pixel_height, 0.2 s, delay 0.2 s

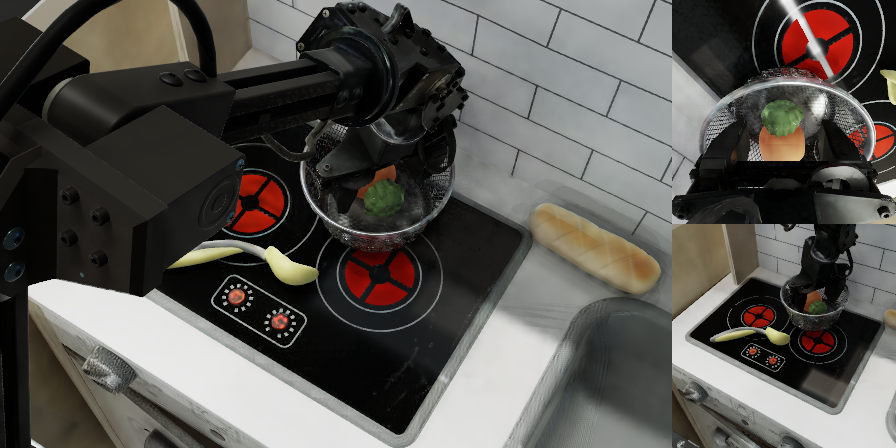R 30 565 368, -10 98 18, -90 -1 -43, 55. Camera 606, 0 86 50, 100 0 0

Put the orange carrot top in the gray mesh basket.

R380161080500500500501
